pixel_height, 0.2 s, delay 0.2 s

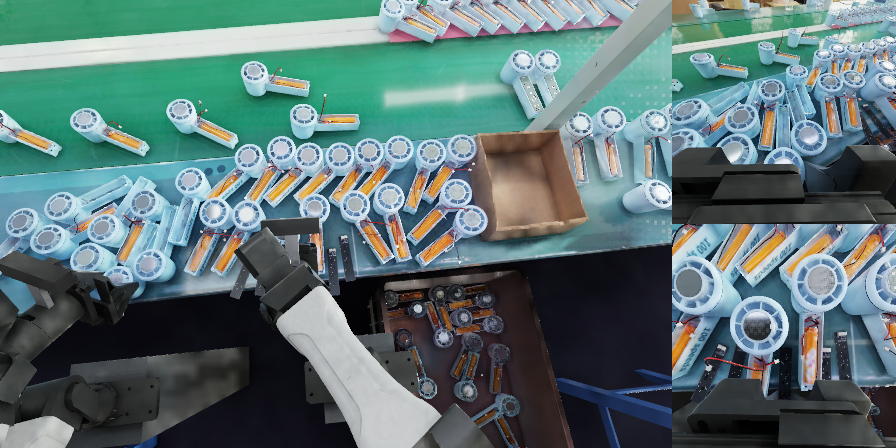R -66 657 94, -3 91 41, 100 0 7, 18. L -402 623 95, 26 58 77, 95 -1 -31, 56. Camera 671, 0 95 32, 100 0 0

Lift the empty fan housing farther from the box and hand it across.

R301286018500500500504 L112282066500500500484
